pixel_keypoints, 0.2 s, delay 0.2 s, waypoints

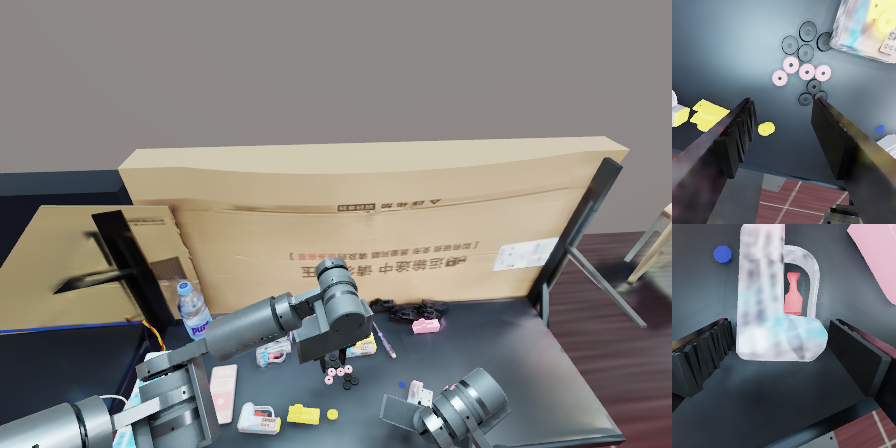R 187 437 728, 14 46 87, 94 20 -26, 69. L -8 322 743, 0 79 61, 92 -23 31, 40. Base. Camera 806, 1 -80 -61

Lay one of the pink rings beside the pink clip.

R587790496564776495600794498 L496661500506700498486712501 B500500500
